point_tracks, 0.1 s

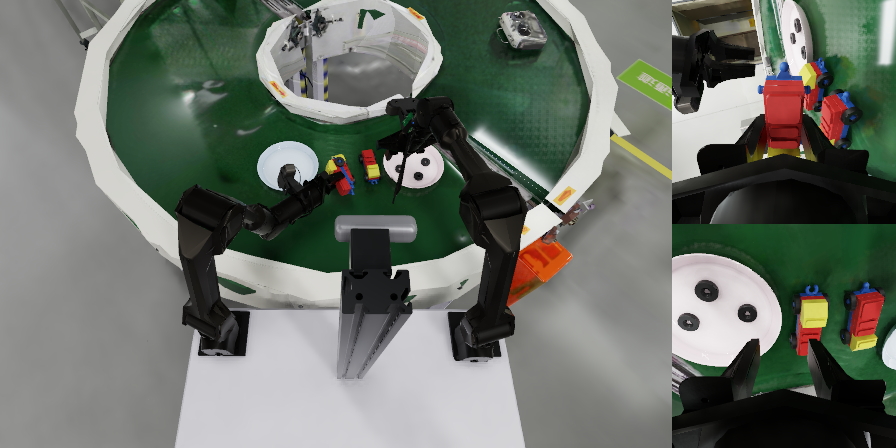R 162 -184 1021, -20 23 95, -96 13 -23, 42. L 7 -119 999, 71 -49 50, -30 44 85, 31. Camera 936, 1 -47 -88
0: (414.0, 135.3, 0.907)
1: (407.1, 154.4, 1.029)
2: (385.7, 156.4, 1.014)
10: (304.4, 199.9, 0.939)
11: (336.0, 183.9, 1.021)
12: (341.9, 173.4, 0.978)

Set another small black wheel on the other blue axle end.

0: (422.4, 138.6, 0.930)
1: (417.5, 158.3, 1.050)
2: (396.2, 160.7, 1.039)
10: (304.4, 200.0, 0.940)
11: (336.9, 182.3, 1.014)
12: (340.8, 175.2, 0.985)
